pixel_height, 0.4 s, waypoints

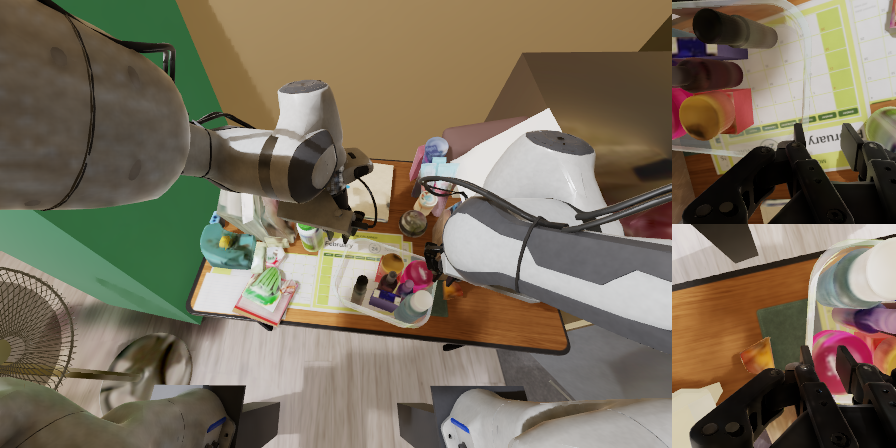R 223 564 199, -10 99 -14, -94 -5 33, 25. L 0 564 301, 14 97 -18, -92 19 35, 35. Camera 708, -1 86 51, 100 1 0

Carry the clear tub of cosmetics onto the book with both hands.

R439285132499502501499 L340240134501499498500
